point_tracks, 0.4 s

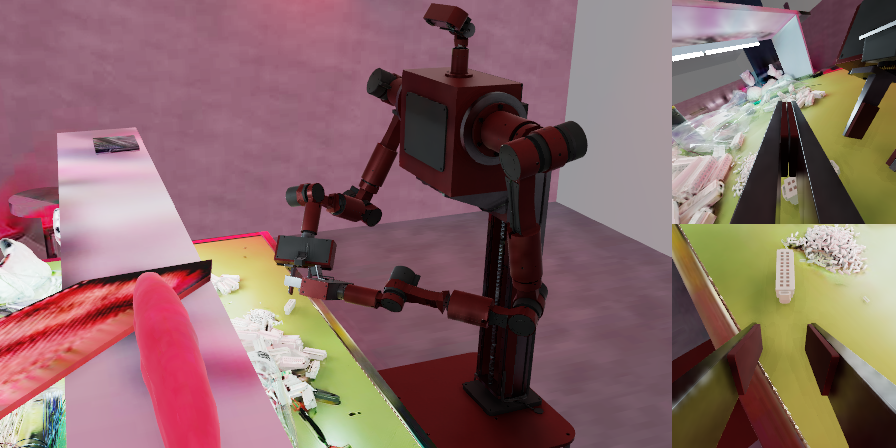R -102 180 1995, -16 93 -32, -97 -8 23, 36. L -119 148 1908, -89 -15 42, 41 8 91, 1. Camera 878, 0 -94 -34
0: (306.0, 248.6, 2.033)
1: (308.5, 291.3, 1.988)
2: (288.8, 289.2, 2.001)
10: (331.3, 289.7, 1.858)
11: (292.1, 281.0, 1.918)
12: (288.4, 280.9, 1.899)

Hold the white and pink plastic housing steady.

0: (305.4, 250.8, 2.025)
1: (307.8, 293.8, 1.979)
2: (287.8, 291.6, 1.993)
10: (331.4, 294.1, 1.862)
11: (292.2, 284.6, 1.921)
12: (288.5, 285.8, 1.903)
